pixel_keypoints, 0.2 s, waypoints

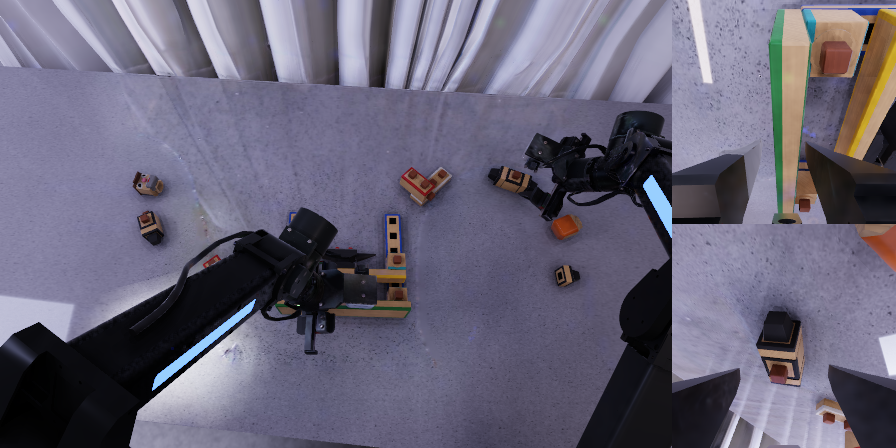R 385 -87 754, -32 -5 95, -53 84 -13, 66. L -9 141 649, 34 42 84, 3 -90 44, 38. Camera 709, -2 -42 -91

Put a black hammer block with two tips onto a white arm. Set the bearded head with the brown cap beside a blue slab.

R752428500703410500685460501 L457585462490591470488647466
